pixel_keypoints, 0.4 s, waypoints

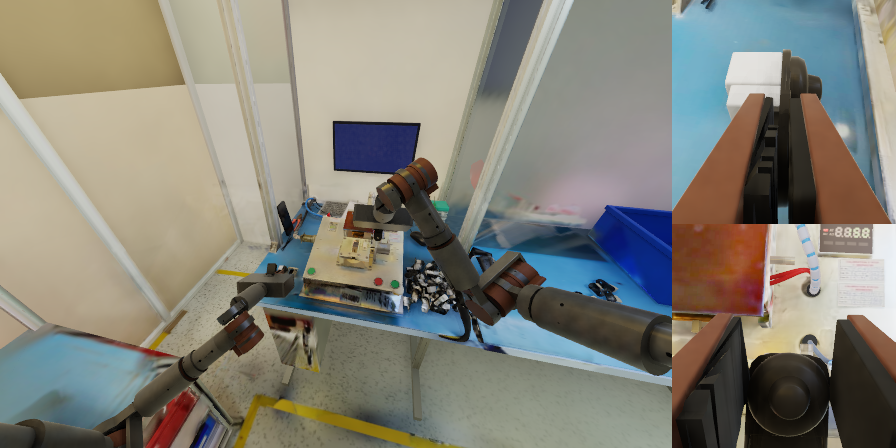R 132 5 698, 12 19 97, 99 9 -14, 24. L -192 174 790, 16 -9 98, 99 -2 -16, 3. Base. Head 0 34. Camera 684, -2 -82 -57

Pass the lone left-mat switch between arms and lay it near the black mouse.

R582489540570503530576504535 L419581474450570454447569459
